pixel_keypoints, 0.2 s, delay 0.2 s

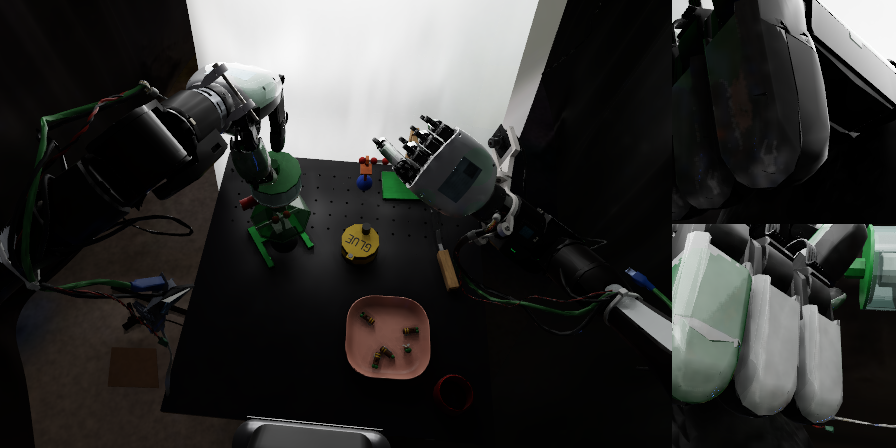R 79 -96 636, -77 -6 64, 54 46 70, 31, tips 38 100 70, 40 44 75, 24 75 5, 40 72 -8, 55 71 -20. L -83 -84 603, 48 50 72, 17 -86 48, 33, tips 18 -102 81, 17 -42 83, 14 -73 18, 31 -74 7, 48 -74 -3. Camera 740, 1 -51 -86

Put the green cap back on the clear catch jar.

R697379487599366487615401493t500500500i500500500 L341292460416365469404420462t500500500i500500500
